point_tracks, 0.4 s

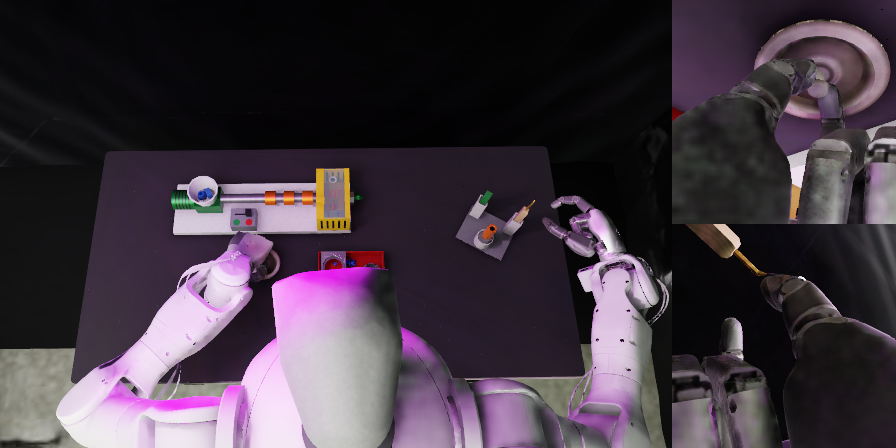R 474 -23 1164, -74 -31 60, -55 79 -27, 29, tips -50 -74 200, -47 -111 199, -28 -77 98, -6 -78 91, 12 -85 82. L -174 96 1296, 1 35 94, 0 -94 35, 10, tips -42 87 192, -43 105 192, -26 79 99, -6 81 93, 13 86 83. Camera 1262, 0 -35 -94
0: (608.5, 231.0, 1.092)
1: (556.2, 205.0, 1.171)
2: (546.4, 222.5, 1.157)
3: (-0.050, -0.074, 0.200)
4: (-0.047, -0.111, 0.199)
5: (-0.028, -0.077, 0.098)
6: (-0.006, -0.078, 0.091)
7: (0.012, -0.085, 0.082)
10: (257.3, 248.4, 1.183)
11: (265.1, 257.4, 1.301)
12: (264.6, 269.1, 1.291)
13: (-0.042, 0.087, 0.192)
14: (-0.043, 0.105, 0.192)
15: (-0.026, 0.079, 0.099)
16: (-0.006, 0.081, 0.093)
17: (0.013, 0.086, 0.083)

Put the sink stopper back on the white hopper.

0: (608.5, 230.9, 1.092)
1: (556.3, 204.8, 1.171)
2: (546.3, 222.7, 1.157)
3: (-0.050, -0.075, 0.200)
10: (256.7, 246.7, 1.171)
11: (264.6, 257.9, 1.287)
12: (264.2, 265.9, 1.281)
13: (-0.043, 0.087, 0.192)
17: (0.013, 0.087, 0.083)
